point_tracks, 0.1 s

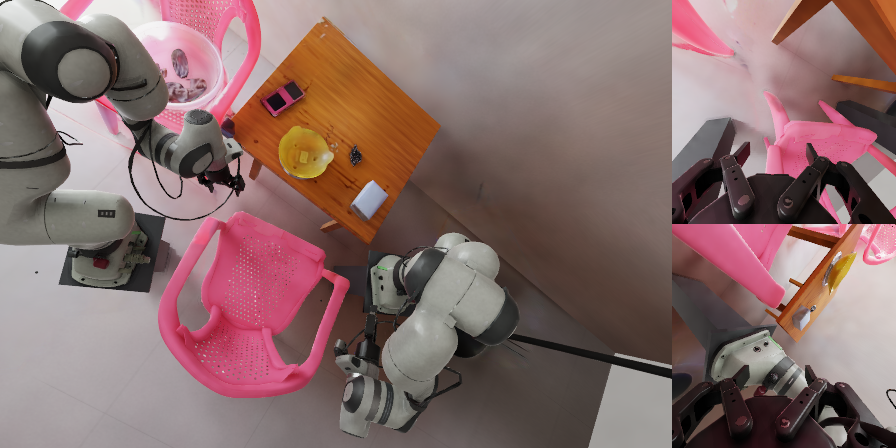R 127 289 1045, 23 -76 61, -11 -64 -76, 88. L -391 -111 1119, -9 47 88, 99 15 2, 88. Camera 1125, 34 -13 -93
0: (368.6, 347.6, 0.971)
1: (374.8, 318.3, 1.086)
2: (374.3, 304.0, 1.004)
10: (217.6, 171.8, 1.014)
11: (240.8, 194.9, 1.120)
12: (210.3, 190.2, 1.118)

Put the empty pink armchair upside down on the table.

0: (371.5, 356.2, 0.995)
1: (372.6, 322.7, 1.105)
2: (372.1, 313.1, 1.015)
10: (214.7, 172.9, 1.013)
11: (238.5, 197.1, 1.116)
12: (207.7, 194.0, 1.113)
